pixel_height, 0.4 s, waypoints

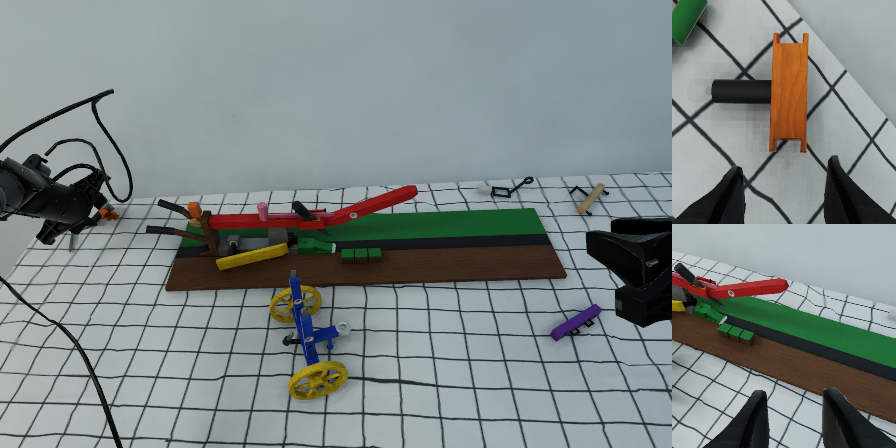R 214 265 244, -37 44 82, 91 -2 42, 23. L -454 497 562, -4 78 63, 65 -46 61, 32. Camera 550, -4 70 72, 100 5 0

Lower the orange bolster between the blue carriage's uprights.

R611235287501500500501 L108215025500504499501
